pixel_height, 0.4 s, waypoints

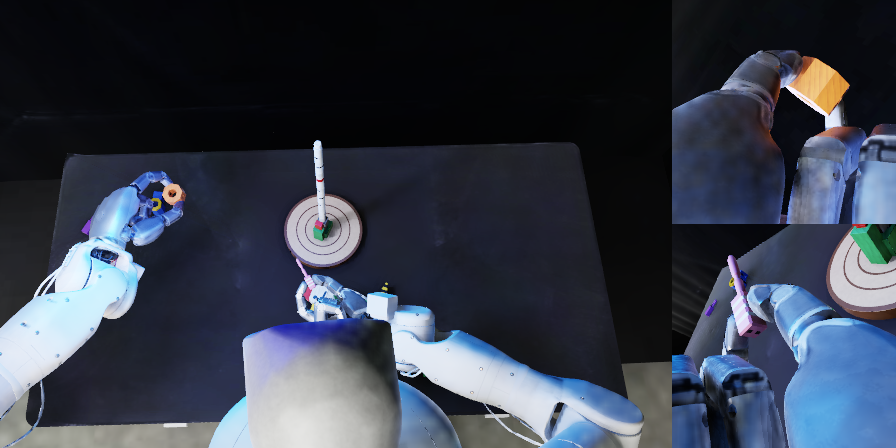R -58 1093 307, -53 -8 84, 85 -3 53, 10, tips -42 -85 197, -41 -103 197, -26 -75 100, -5 -78 94, 13 -85 83. L -298 980 435, 64 59 50, -57 -7 82, 31, tips -44 77 196, -45 118 198, -25 76 99, -4 79 94, 15 84 84. Camera 1231, -1 93 36, 100 1 0

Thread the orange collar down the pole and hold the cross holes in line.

R310282137500500500490t500500500i500500500l500500500 L235118450501501500469
